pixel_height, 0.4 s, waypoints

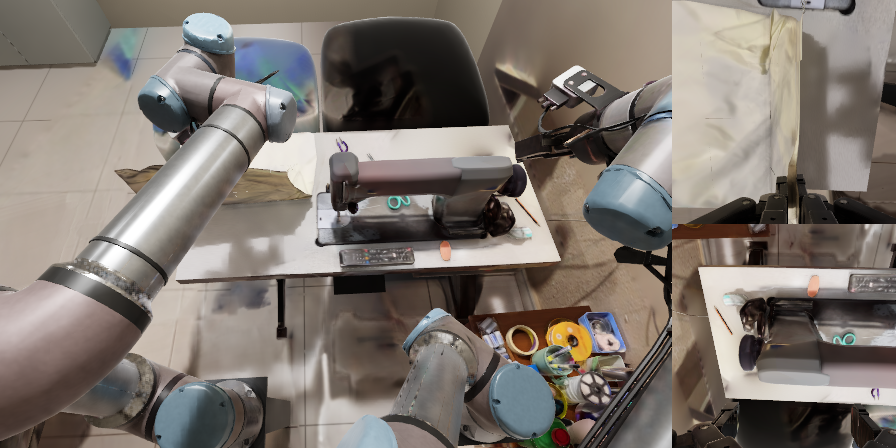R 357 463 388, -1 87 49, -100 2 -5, 88. L -267 632 515, -23 97 -2, 8 0 -100, 9. Camera 889, 0 88 48, 100 0 0

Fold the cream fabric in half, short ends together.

R544154425500500500501 L222147259499504500491
